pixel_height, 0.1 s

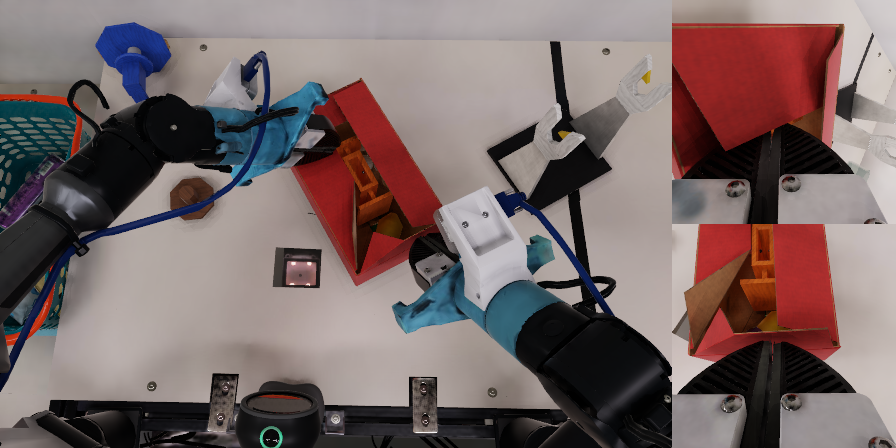R 101 518 120, -30 78 54, 90 4 44, 0. L -17 557 268, 62 71 32, 64 -70 31, 0. Camera 700, -1 96 27, 100 1 0

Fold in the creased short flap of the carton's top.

R418220187501499500500 L326145140499500501500
